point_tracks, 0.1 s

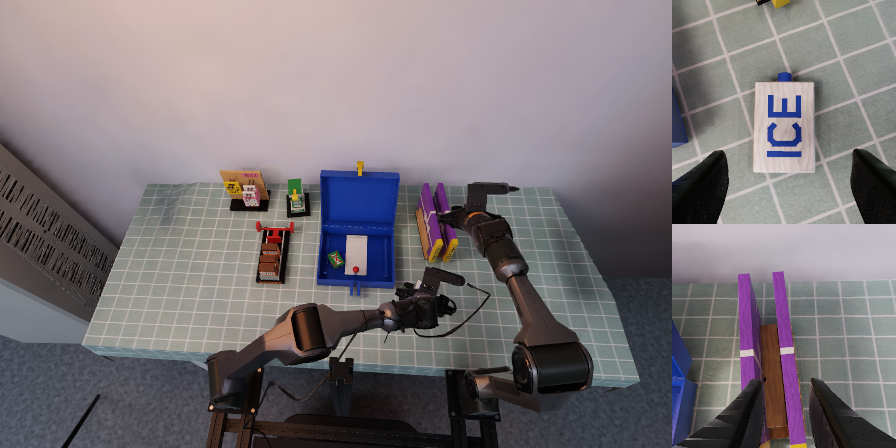R 313 -30 958, 3 -23 97, 100 2 -2, 23. L 234 193 1013, 22 5 97, 92 32 -22, 64. Camera 1053, -2 -50 -86
0: (475.8, 222.7, 0.842)
1: (451.4, 211.8, 0.959)
2: (468.8, 212.2, 0.958)
10: (424.0, 303.3, 0.896)
11: (439.1, 302.0, 1.004)
12: (408.6, 290.7, 1.022)

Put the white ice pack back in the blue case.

0: (475.8, 222.7, 0.842)
1: (451.6, 211.8, 0.959)
2: (468.6, 212.2, 0.958)
10: (423.5, 300.9, 0.913)
11: (438.7, 299.8, 1.021)
12: (408.3, 288.8, 1.040)
